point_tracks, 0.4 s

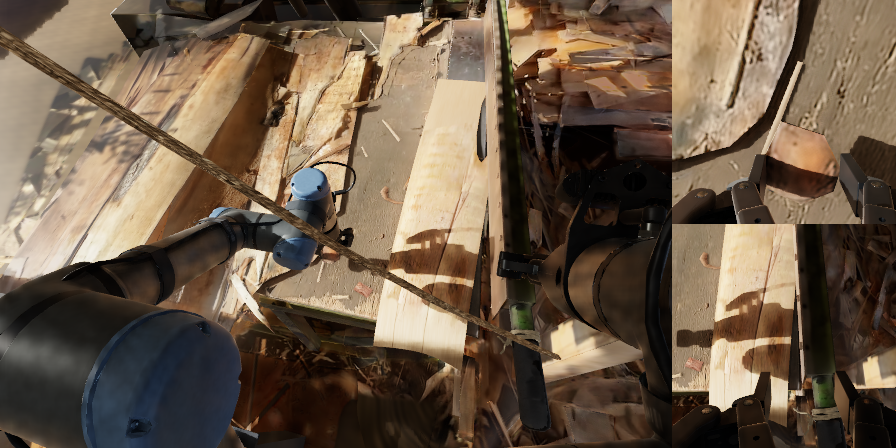R 261 56 422, 24 4 97, 96 15 -24, 45. L -14 79 913, 12 51 85, 98 -19 -2, 52. Camera 861, -12 -51 -85
0: (587.8, 279.5, 0.306)
1: (513.1, 263.3, 0.430)
2: (569.5, 272.5, 0.414)
10: (324.3, 231.3, 0.811)
11: (343.8, 250.3, 0.912)
12: (318.1, 255.3, 0.913)

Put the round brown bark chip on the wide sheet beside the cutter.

0: (587.8, 279.5, 0.306)
1: (513.2, 263.3, 0.430)
2: (569.5, 272.5, 0.414)
10: (279.3, 221.6, 0.842)
11: (296.0, 242.4, 0.944)
12: (285.1, 244.5, 0.944)
